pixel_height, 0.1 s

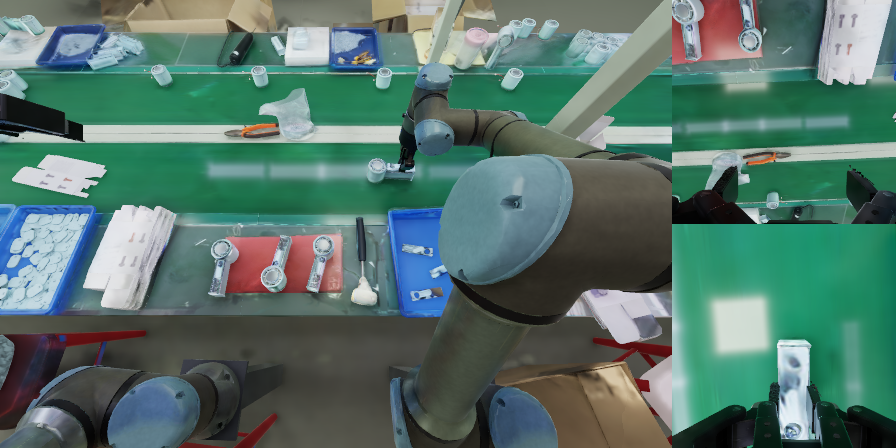R 215 697 541, 0 100 1, -8 1 -100, 24. L -406 286 281, 3 87 49, -100 -1 6, 88. Camera 760, 0 90 43, 100 0 0

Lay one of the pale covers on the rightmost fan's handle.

R402166061500500500476 L049131475
